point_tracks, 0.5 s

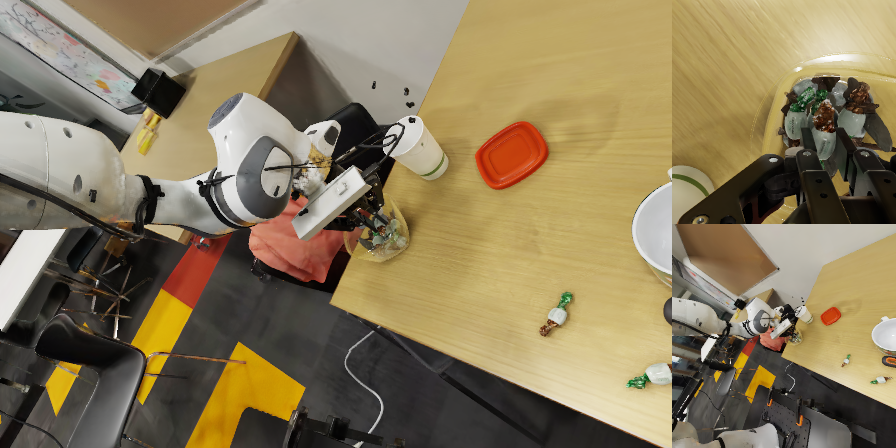R 75 -4 832, 67 45 59, -72 60 35, 19. Camera 604, -67 -45 -60
0: (333.0, 189.3, 0.761)
1: (385.4, 215.3, 0.825)
2: (369.3, 228.4, 0.838)

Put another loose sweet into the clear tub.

0: (332.4, 189.2, 0.759)
1: (388.0, 212.7, 0.821)
2: (365.7, 230.8, 0.840)
